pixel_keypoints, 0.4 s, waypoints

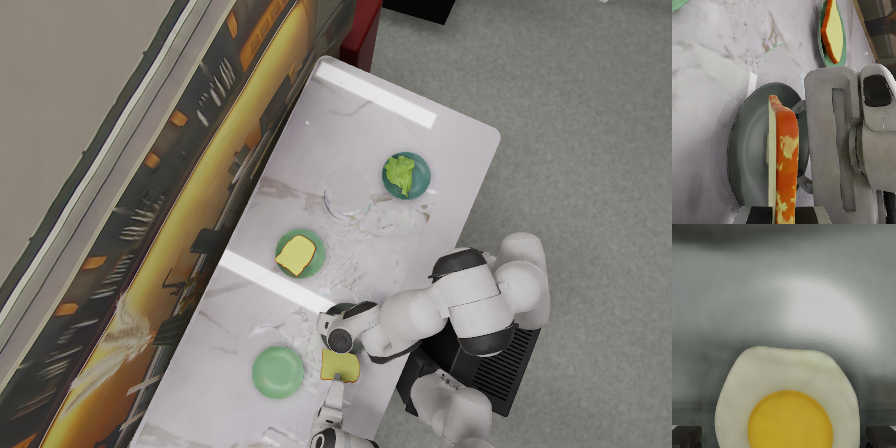R 42 342 1305, 11 7 99, -96 -24 12, 78. L 2 491 1188, 21 -72 67, 15 -65 -75, 9. Camera 1361, 0 -10 -99

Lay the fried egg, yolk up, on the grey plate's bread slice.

R507657507521652507498642505 L492790500501727497500734503
